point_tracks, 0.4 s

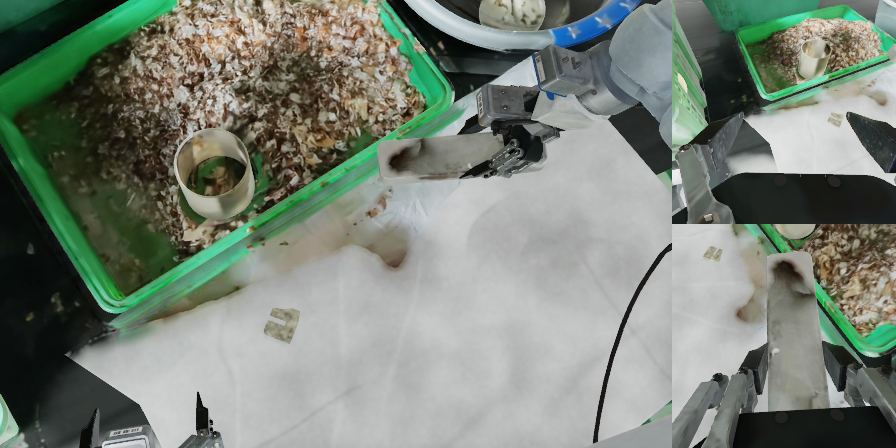R 159 -84 1191, -57 30 77, -9 -95 31, 51. L -191 180 976, -12 -58 81, 99 -16 3, 101. Camera 1218, 0 -30 -95
0: (534.0, 118.6, 1.099)
1: (467.7, 182.8, 1.180)
2: (460.1, 129.7, 1.202)
10: (143.7, 496.5, 0.879)
11: (207.6, 391.3, 0.978)
12: (89.0, 411.4, 0.974)

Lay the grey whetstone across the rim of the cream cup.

0: (487.3, 113.1, 1.071)
1: (419.8, 160.6, 1.160)
2: (417.8, 138.1, 1.169)
